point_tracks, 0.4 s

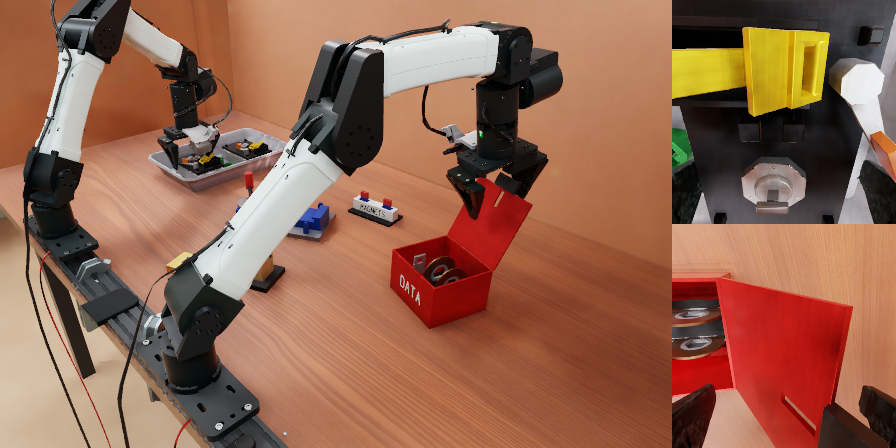R 256 -38 786, 18 81 56, 89 -38 26, 91. L -367 -164 1263, -1 87 49, -72 34 -61, 90. Camera 521, 0 -87 -50
0: (496.8, 131.6, 0.719)
1: (468.1, 213.3, 0.772)
2: (524.1, 187.8, 0.801)
10: (185.8, 113.9, 1.203)
11: (172.6, 165.5, 1.229)
12: (211.1, 154.4, 1.296)

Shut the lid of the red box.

0: (495.3, 141.1, 0.726)
1: (466.0, 221.5, 0.778)
2: (521.5, 196.9, 0.808)
10: (177.1, 88.2, 1.157)
11: (167.4, 142.6, 1.196)
12: (206.8, 128.2, 1.258)
